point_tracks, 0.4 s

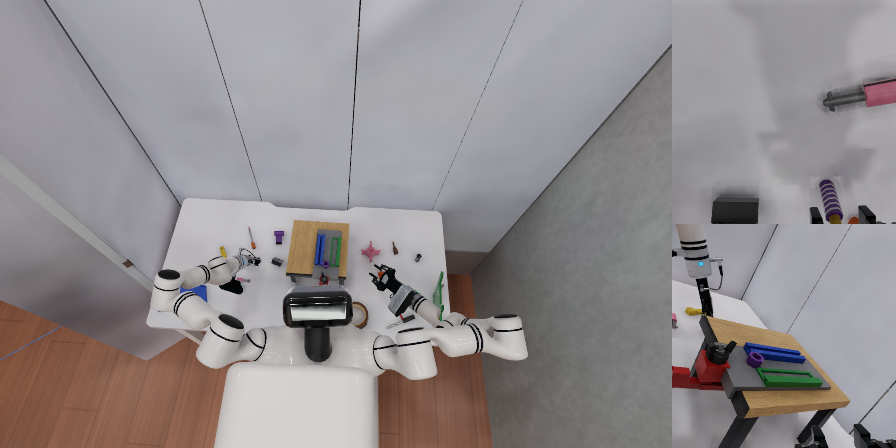R 143 171 1330, -63 -44 64, 50 -86 -9, 28. L -344 144 1538, 13 0 99, -96 -26 13, 33. Camera 1465, 0 -48 -88
0: (400.4, 289.8, 1.254)
1: (372.2, 277.0, 1.333)
2: (379.0, 265.8, 1.328)
10: (242.4, 261.6, 1.419)
11: (247.5, 256.8, 1.542)
12: (259.3, 260.2, 1.535)

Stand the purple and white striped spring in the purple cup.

0: (400.4, 289.8, 1.254)
1: (372.3, 277.0, 1.333)
2: (379.0, 265.8, 1.328)
10: (244.5, 261.1, 1.435)
11: (249.5, 256.5, 1.558)
12: (261.4, 259.9, 1.550)
